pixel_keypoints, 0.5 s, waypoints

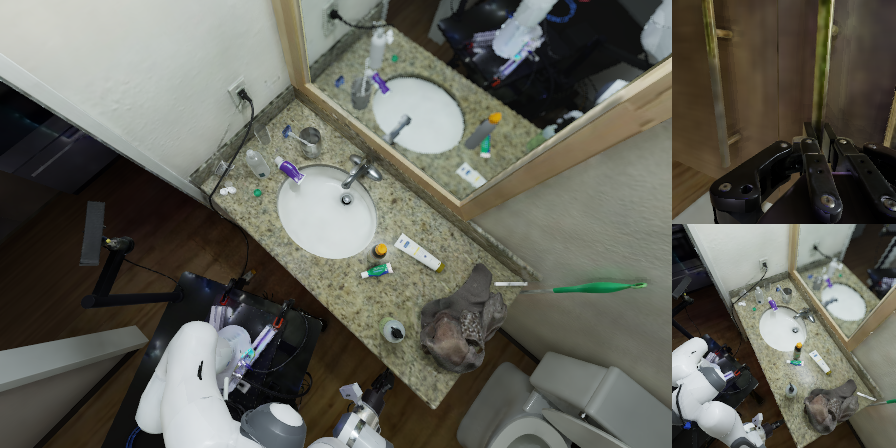R 207 534 992, 60 -53 60, 31 -54 -78, 13. Camera 1001, 0 -23 -97

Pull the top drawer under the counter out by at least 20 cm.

R530776485545730486548730496
